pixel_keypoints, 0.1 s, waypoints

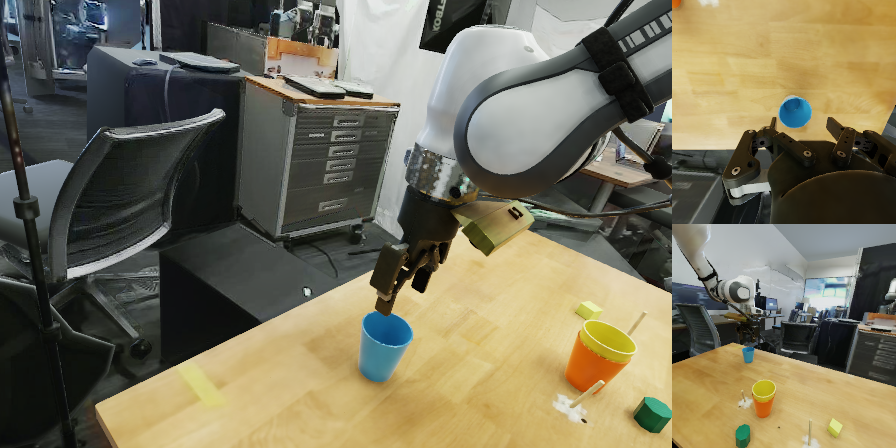R 90 107 556, -20 88 43, -67 20 -72, 87. Camera 460, 18 -88 -44

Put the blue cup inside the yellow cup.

R576514522575605522531648521
